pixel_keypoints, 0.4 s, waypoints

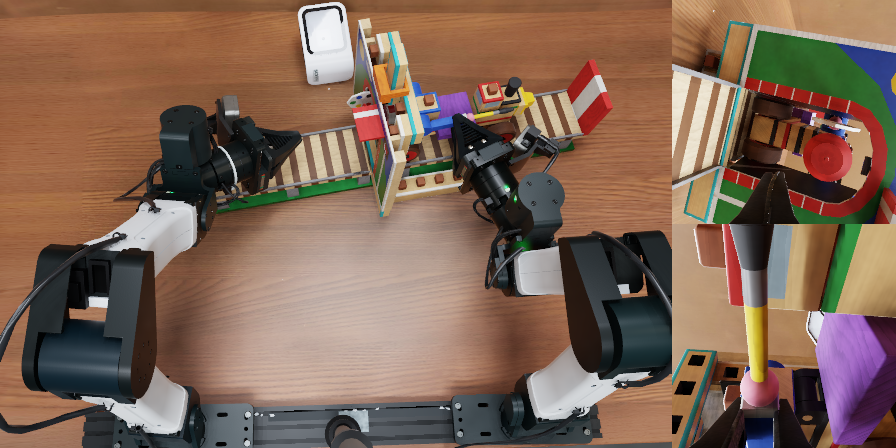R 178 -147 827, -44 -85 29, 4 31 95, 13. L -63 -126 839, 79 -40 47, 20 -56 -80, 0. Camera 910, 1 -31 -95

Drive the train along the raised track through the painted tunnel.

R691445506649339509645351500 L388417500459367500457381500
